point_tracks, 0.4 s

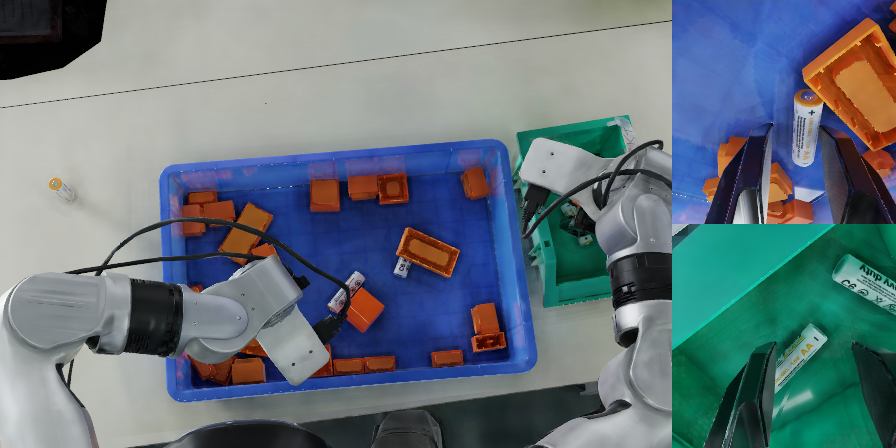R 261 -17 942, -10 11 99, 42 -90 14, 40. L -84 85 921, -12 12 99, -80 57 -17, 24. Camera 932, 0 -26 -97
0: (622.7, 192.1, 0.823)
1: (565.0, 233.4, 0.937)
2: (585.9, 183.8, 0.946)
10: (261.4, 300.3, 0.803)
11: (240.2, 316.3, 0.917)
12: (274.2, 291.9, 0.925)

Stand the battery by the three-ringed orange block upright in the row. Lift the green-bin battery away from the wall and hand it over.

0: (620.2, 195.8, 0.832)
1: (564.1, 236.8, 0.947)
2: (585.1, 187.2, 0.956)
10: (261.2, 301.8, 0.806)
11: (241.3, 317.4, 0.921)
12: (272.2, 294.8, 0.928)
